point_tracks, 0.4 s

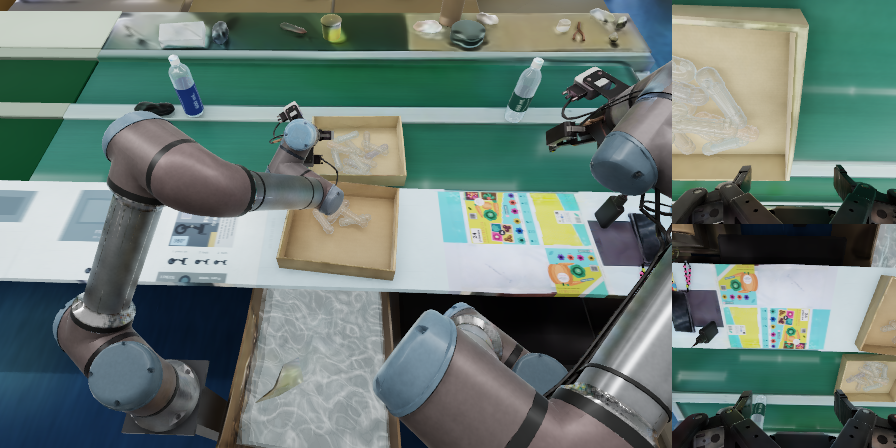R 461 -152 785, 4 9 100, -100 0 4, 87. L -82 -284 1298, 2 -21 98, -100 0 2, 87. Camera 1011, -2 -54 -84
0: (613.8, 125.1, 0.665)
1: (602.6, 145.5, 0.783)
2: (545.9, 145.8, 0.787)
10: (306.8, 135.3, 1.181)
11: (293.6, 135.3, 1.299)
12: (327.1, 135.3, 1.297)

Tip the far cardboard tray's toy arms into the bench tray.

0: (572.3, 94.5, 0.796)
1: (570.3, 112.3, 0.911)
2: (521.1, 114.5, 0.920)
